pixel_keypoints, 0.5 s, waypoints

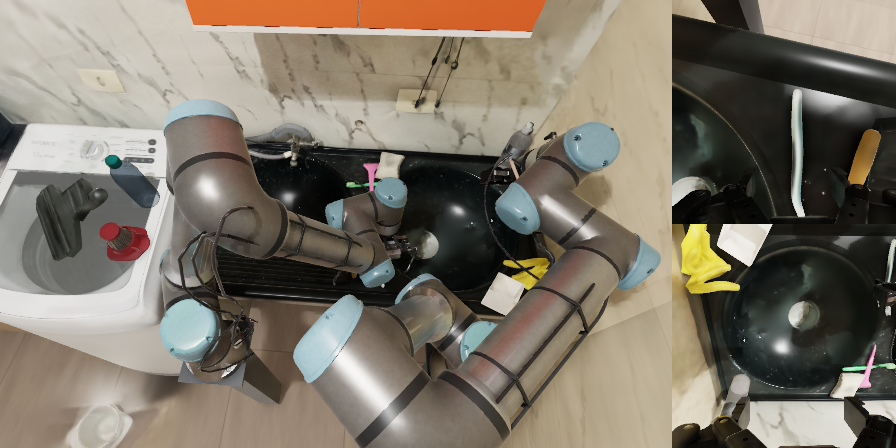R 397 -96 864, 2 7 100, -100 -6 2, 87. L 132 100 1107, 1 57 82, -99 13 -8, 71. Camera 1039, 1 -51 -86

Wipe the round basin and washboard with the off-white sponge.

R693423500692441500643438500 L551508480529545481564537483
